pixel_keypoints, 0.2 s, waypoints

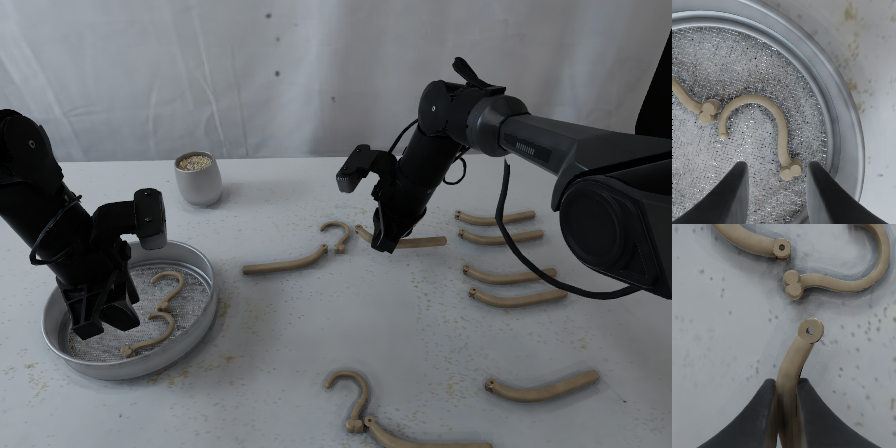R 65 22 655, -28 68 68, 30 -61 73, 13. L -240 96 523, 17 71 68, 32 61 -72, 29. Camera 485, -1 -77 -64

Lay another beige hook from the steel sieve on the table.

R578430500543530507547516493 L233523499290656498292608498
